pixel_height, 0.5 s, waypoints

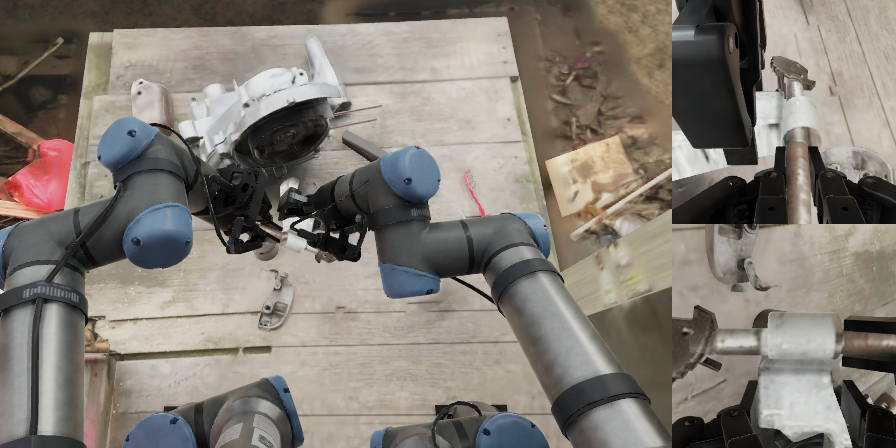R -69 800 309, -56 82 10, -81 -57 14, 57. L -110 781 277, 51 86 -8, -18 1 -98, 17. Camera 979, 0 94 35, 100 0 0

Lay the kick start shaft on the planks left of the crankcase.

R316216207499500497507 L270233197501503501483
